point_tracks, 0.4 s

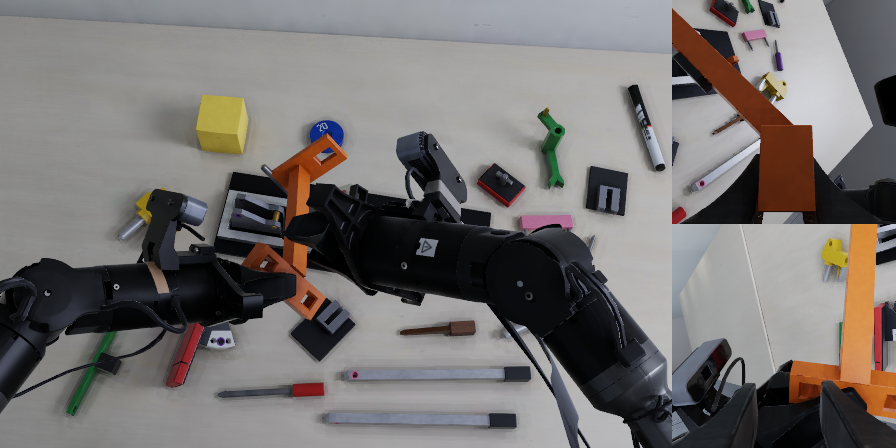R -20 14 663, -75 -9 66, 51 55 66, 34. L -59 57 717, 83 -3 56, 56 10 -82, 18. Camera 951, 0 -41 -91
0: (424.1, 254.7, 0.584)
1: (297.2, 222.7, 0.645)
2: (328.9, 254.8, 0.680)
10: (155.9, 292.8, 0.650)
11: (284.9, 286.4, 0.701)
12: (265.7, 279.9, 0.732)

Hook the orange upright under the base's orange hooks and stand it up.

0: (407.0, 227.0, 0.629)
1: (298.2, 201.7, 0.702)
2: (331.5, 234.8, 0.733)
10: (155.9, 292.9, 0.650)
11: (280.2, 285.0, 0.709)
12: (270.2, 281.6, 0.725)
